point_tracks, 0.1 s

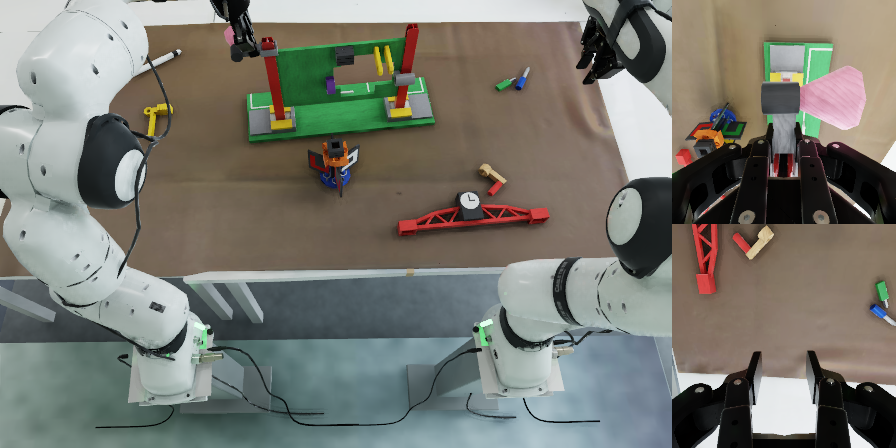R 519 -315 991, 0 42 91, -9 -90 42, 39. L -186 -393 1070, 19 41 89, -13 -89 44, 20. Camera 1089, -1 -42 -91
0: (617.3, 25.7, 0.882)
1: (591.0, 83.1, 0.978)
2: (582.2, 61.2, 1.003)
10: (232.1, 4.1, 0.963)
11: (252.4, 41.8, 1.079)
12: (253.3, 54.9, 1.061)

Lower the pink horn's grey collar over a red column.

0: (614.0, 27.5, 0.886)
1: (589.1, 86.6, 0.979)
2: (579.7, 62.0, 1.009)
10: (232.0, 6.6, 0.965)
11: (252.1, 41.6, 1.084)
12: (253.3, 59.6, 1.060)
